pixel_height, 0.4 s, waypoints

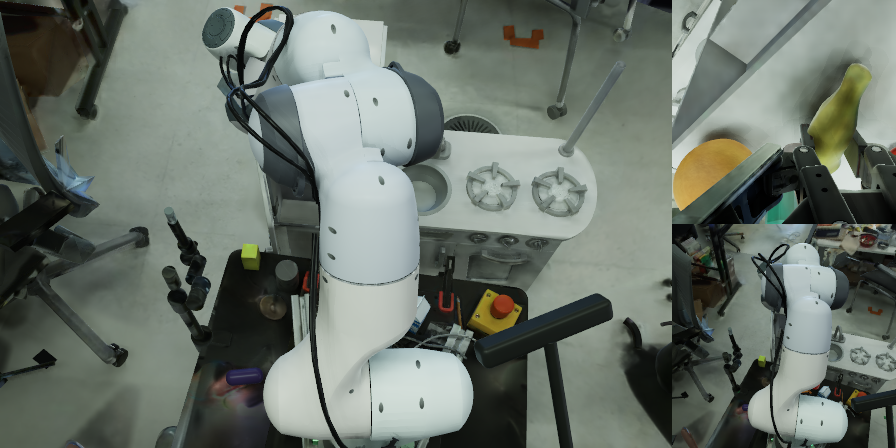R -61 1087 863, 38 87 31, -63 0 78, 27. Camera 1106, 0 89 46, 100 0 0

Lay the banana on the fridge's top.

R304092022501499498473
